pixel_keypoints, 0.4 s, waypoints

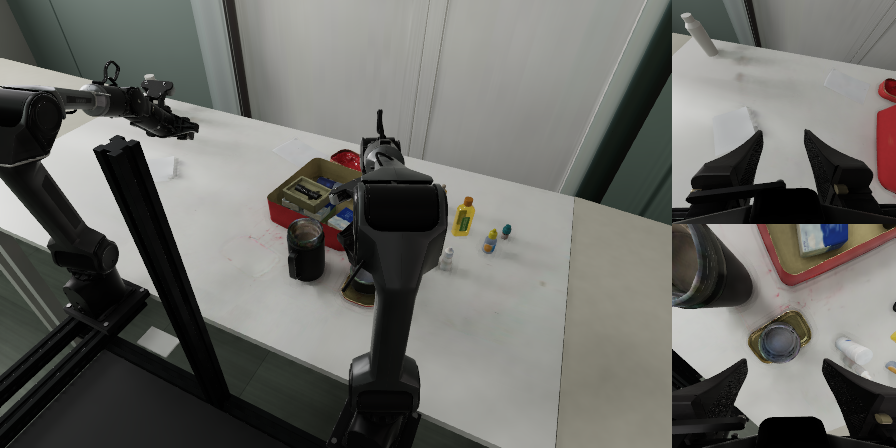R 77 47 835, 2 73 68, 82 -40 40, 99. L -396 -230 1048, 12 7 99, 98 12 -13, 54. Camera 703, 0 -74 -67

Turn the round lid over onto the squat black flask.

R538471507510559502558522507 L318342500359367499330362501
